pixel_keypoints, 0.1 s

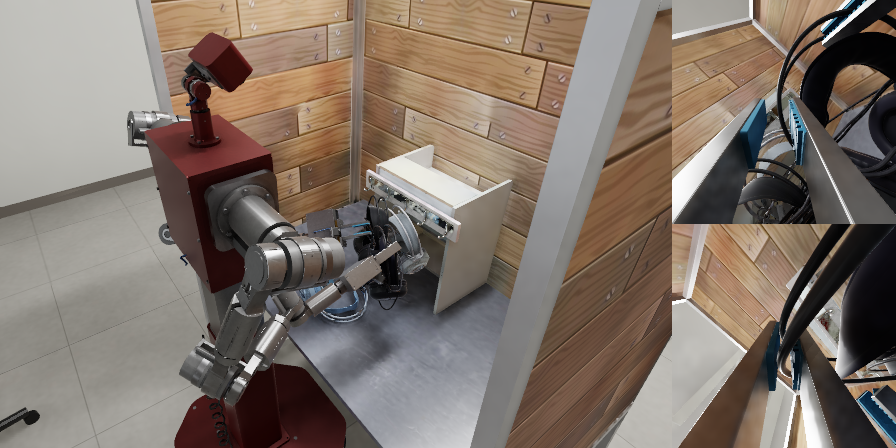R 148 62 1150, 80 -54 27, -20 18 96, 8. L 83 13 1258, 94 -19 -29, 14 98 -16, 20. Camera 1057, 0 -83 -56

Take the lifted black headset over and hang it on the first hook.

R521576500558535504555537497 L495518498535519497533494499
